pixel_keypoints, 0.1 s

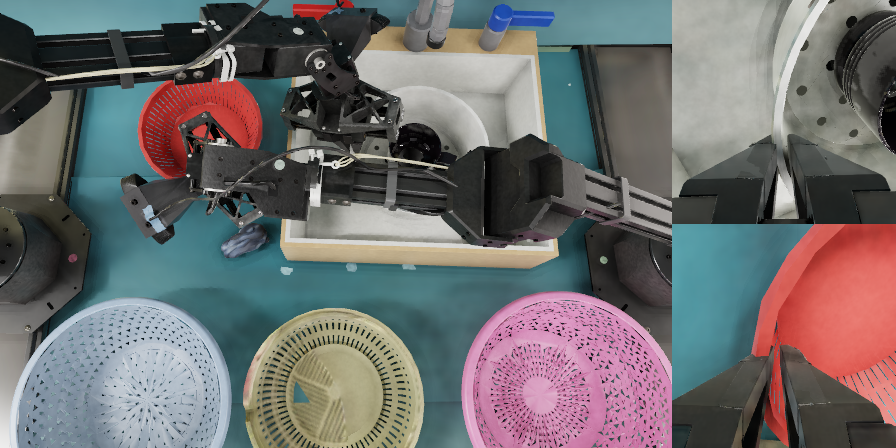R -163 -77 675, -21 -9 97, -47 -86 -19, 2. L 27 -113 649, 26 33 91, 93 18 -33, 2. Camera 677, 0 -28 -96

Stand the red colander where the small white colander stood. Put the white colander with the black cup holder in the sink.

R390425509401450511383405504 L495314513532389505499382518
